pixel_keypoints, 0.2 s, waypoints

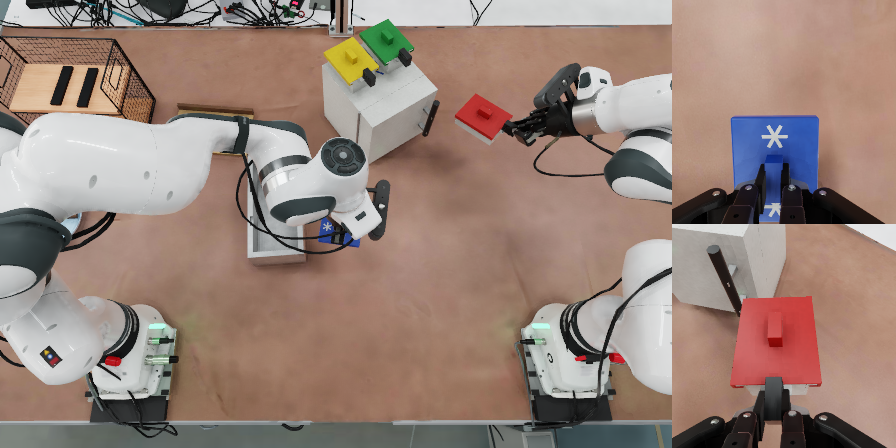R 432 -232 976, -42 -7 90, 67 -70 26, 17. L 11 7 953, 0 33 95, -15 93 -32, 15. Camera 1044, 0 -34 -94

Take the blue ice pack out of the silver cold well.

R721346500674362502678354498 L529498514526530514527518510
